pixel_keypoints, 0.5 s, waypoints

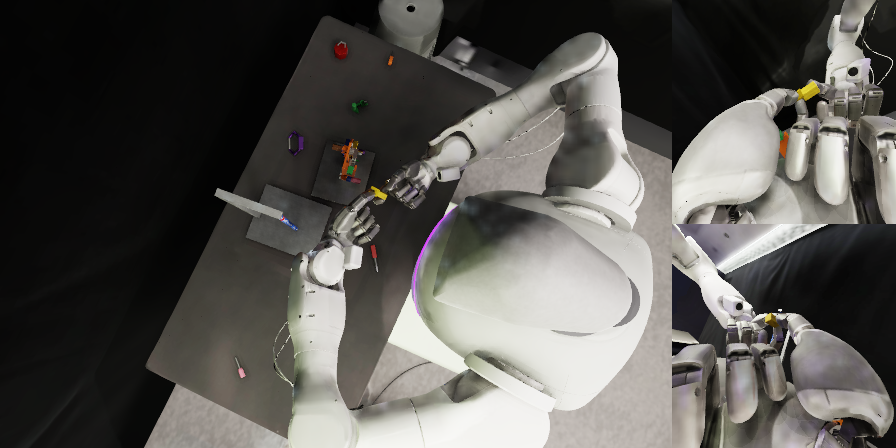R 117 -69 845, -49 42 -76, 35 -71 -61, 25, tips -51 -70 199, -49 -102 198, -29 -70 100, -9 -76 95, 8 -85 85. L 83 -74 831, 63 -68 -37, 38 -15 91, 1, tips -39 92 187, -39 98 186, -23 78 97, -4 79 90, 17 85 83. Camera 1089, 0 -9 -100

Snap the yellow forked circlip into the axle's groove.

R564432485542472486552446480 L503505500538451496536452504t500500500i500500500m500500500
